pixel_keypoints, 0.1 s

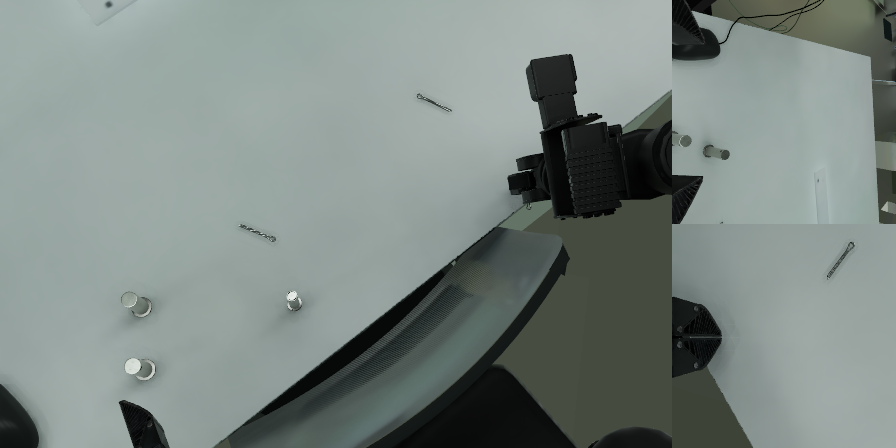R 250 -54 1014, -3 2 100, 99 -16 4, 2. L -255 193 747, -43 -52 73, 86 -49 15, 108. Camera 1002, 0 -25 -97

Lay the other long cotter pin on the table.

R720410479683423481697419481
